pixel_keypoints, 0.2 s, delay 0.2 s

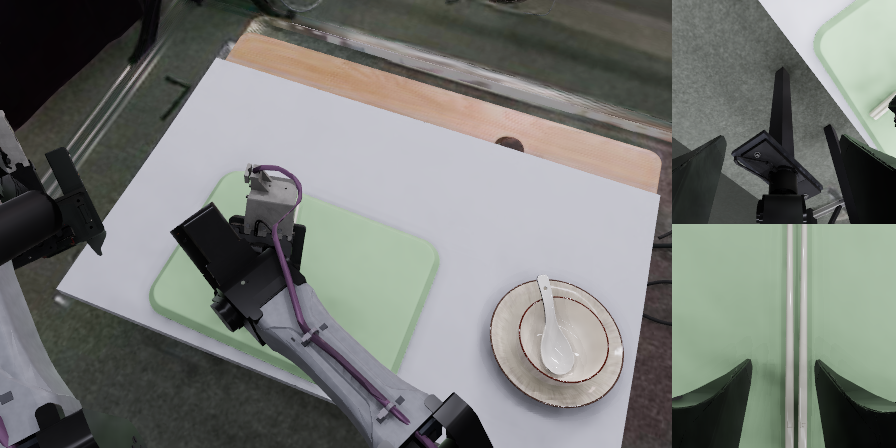R -93 61 836, 8 -26 96, 99 16 -4, 46. L -304 40 635, -15 22 96, 86 -44 24, 87. Camera 837, 0 -48 -88

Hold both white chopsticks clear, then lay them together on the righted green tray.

R423620526420570523461579522 L177523500
